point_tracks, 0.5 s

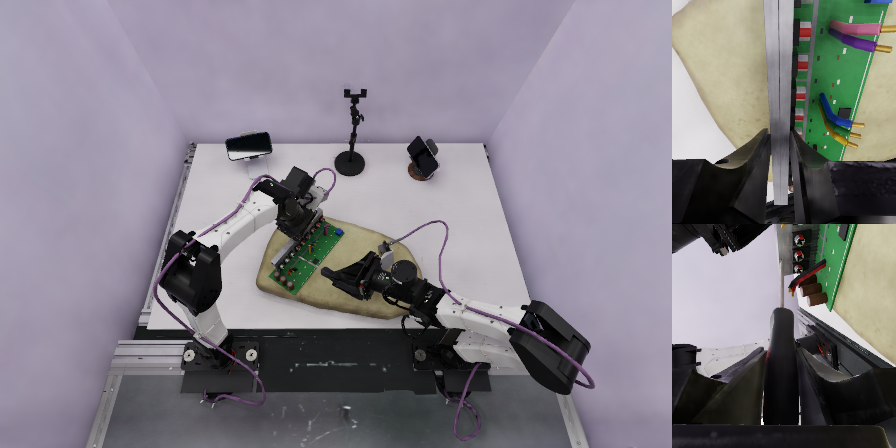R 4 138 865, -85 -26 45, 18 67 72, 26. L -113 35 975, 17 27 95, 82 49 -29, 16. Camera 970, 0 -51 -86
0: (380.5, 294.7, 0.810)
1: (335.9, 273.0, 0.848)
2: (339.1, 283.1, 0.881)
10: (283.6, 225.0, 0.862)
11: (301.7, 239.3, 0.970)
12: (291.8, 232.9, 0.980)

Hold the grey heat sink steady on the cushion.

0: (376.1, 297.3, 0.796)
1: (331.9, 278.3, 0.843)
2: (333.6, 282.3, 0.858)
10: (284.1, 231.6, 0.872)
11: (297.8, 247.5, 0.979)
12: (292.4, 244.1, 0.985)
